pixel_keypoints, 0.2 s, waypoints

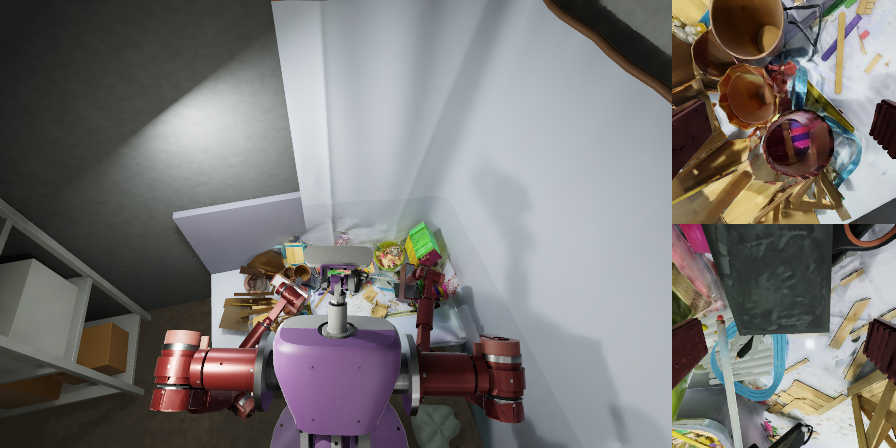R 304 312 1681, -11 40 91, -13 90 -41, 92. L -170 287 1538, 8 20 98, 83 53 -18, 92. Camera 1631, -1 -56 -83

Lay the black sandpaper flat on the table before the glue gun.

R572588500565580500564615501 L456596499472608499451586499
